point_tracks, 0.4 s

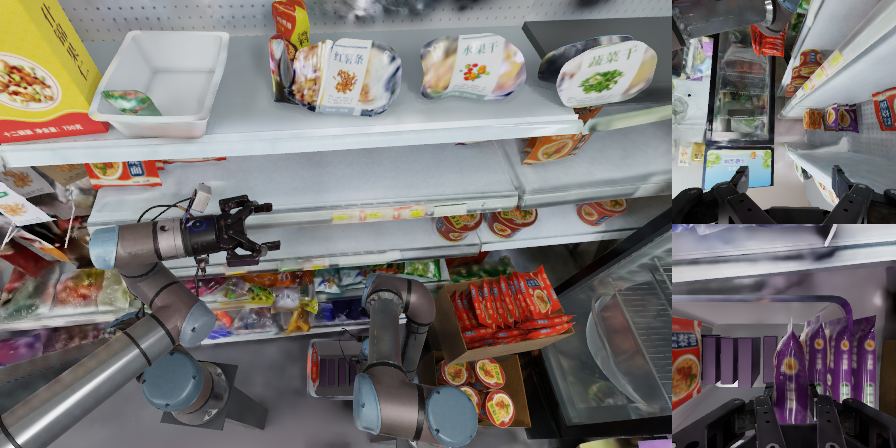R 134 631 1653, -2 53 85, 100 0 2, 38. L -120 2 732, 95 -14 27, -26 -82 50, 87. Camera 2042, 3 -52 -85
0: (367.8, 357.1, 1.551)
1: (359.0, 362.9, 1.652)
2: (371.7, 362.7, 1.654)
10: (214.3, 233.5, 0.699)
11: (271.8, 203.7, 0.759)
12: (281.5, 247.6, 0.705)

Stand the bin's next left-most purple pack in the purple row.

0: (371.4, 357.1, 1.467)
1: (365.9, 363.0, 1.569)
2: (370.5, 363.0, 1.570)
10: (214.3, 233.5, 0.699)
11: (271.7, 203.5, 0.759)
12: (281.5, 247.7, 0.705)
